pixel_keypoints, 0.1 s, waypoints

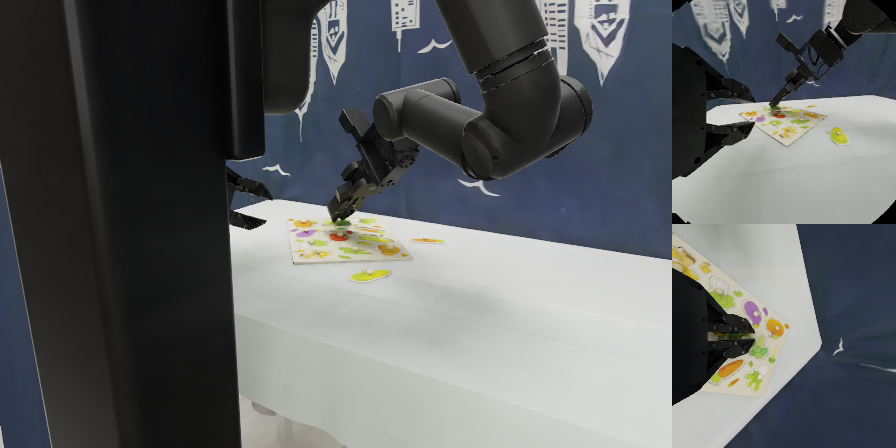R 7 -22 1068, -42 51 76, 82 -15 55, 12. L -136 -28 917, 63 19 75, -27 96 -2, 39. Camera 321, 1 -96 -28

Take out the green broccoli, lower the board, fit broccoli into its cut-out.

R527434538498481538506479531 L373453500421502500431452500
